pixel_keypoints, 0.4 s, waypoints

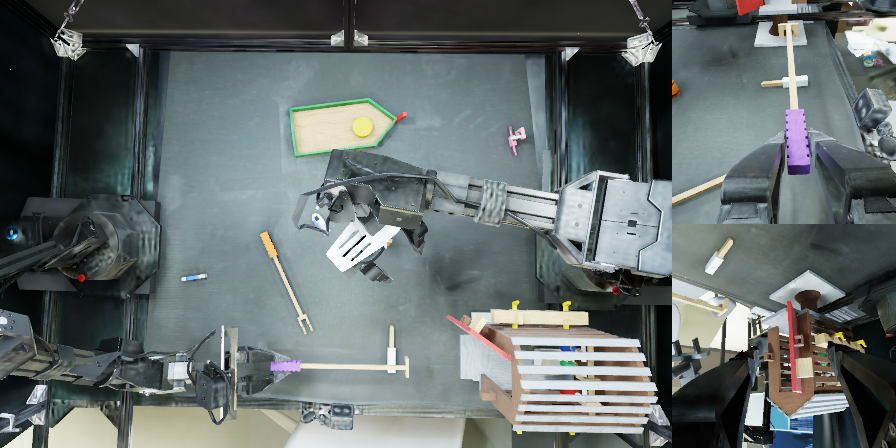R 101 59 644, 43 52 74, 74 -67 3, 52. L -92 252 755, 97 3 24, -1 100 -8, 16. Camera 870, -2 -7 -100

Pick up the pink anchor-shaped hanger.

R537497499548582499583535500 L350715551417717556418701554
